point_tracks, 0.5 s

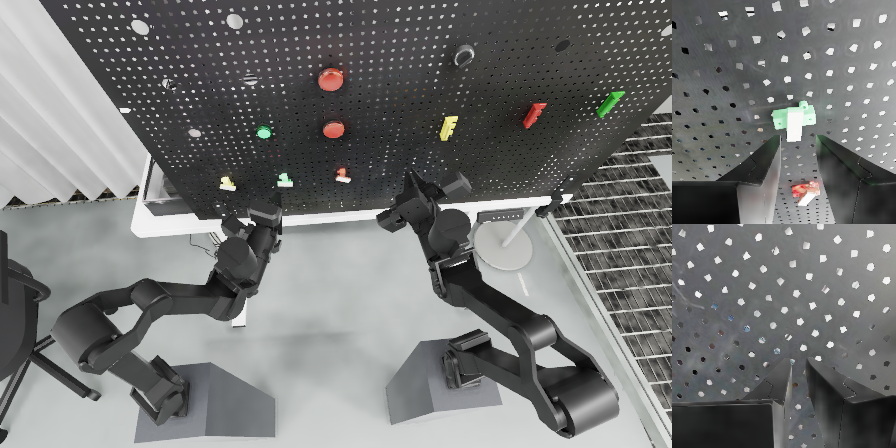R 156 -101 765, -20 -86 47, 76 -44 -47, 10. L -126 -52 799, 25 -86 45, 13 -43 -89, 22. Camera 836, -2 -50 -86
0: (430.0, 225.0, 0.709)
1: (405.2, 178.7, 0.772)
2: (417.5, 171.6, 0.758)
10: (258.3, 249.2, 0.745)
11: (277.5, 195.2, 0.781)
12: (277.7, 204.6, 0.818)

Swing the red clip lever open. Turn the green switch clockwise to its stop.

0: (497.4, 206.2, 0.662)
1: (479.4, 154.5, 0.722)
2: (490.3, 152.5, 0.716)
10: (259.9, 249.1, 0.746)
11: (279.4, 195.3, 0.782)
12: (279.5, 204.8, 0.819)
